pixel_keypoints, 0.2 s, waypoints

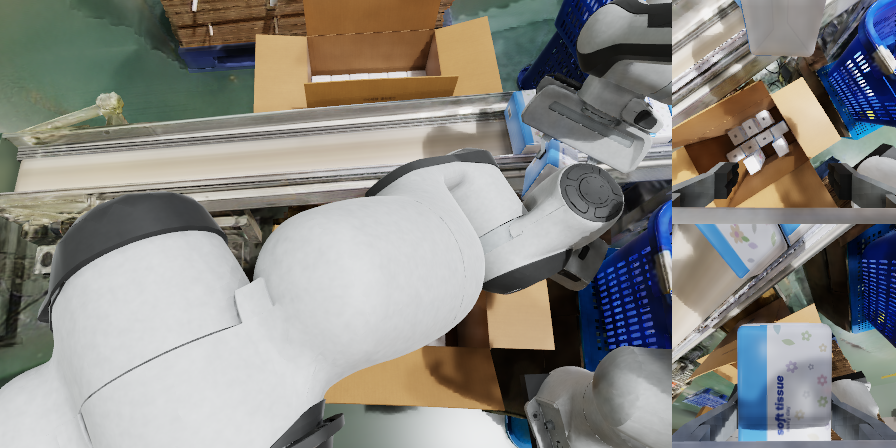R 395 -110 788, -33 74 58, 85 50 -15, 48. L 289 49 733, 8 29 95, 83 51 -22, 77. Camera 906, -3 -35 -94

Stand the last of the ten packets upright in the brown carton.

R776334503711409495743438493 L718501482719557484662504488
